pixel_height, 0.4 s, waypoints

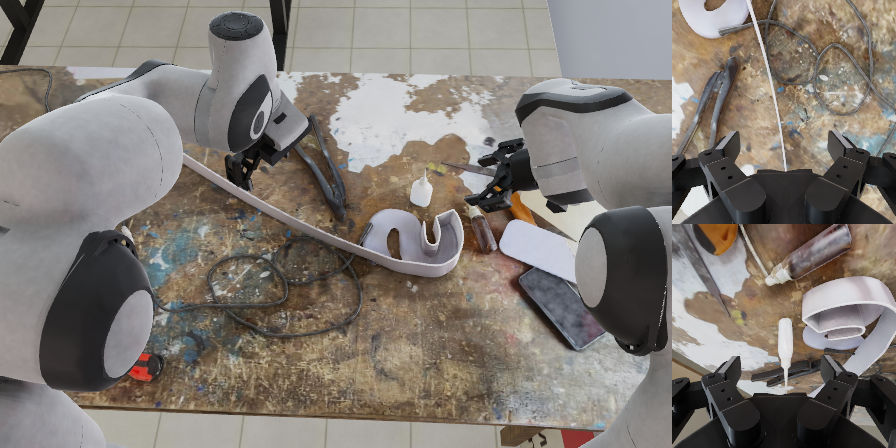R 260 936 619, -56 77 31, -37 10 -92, 79. L -132 855 593, 0 100 1, -65 1 -76, 85. Camera 1079, -1 87 49, 100 1 0

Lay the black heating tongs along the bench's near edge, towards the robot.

R522178194499500501505 L303145184499531501500
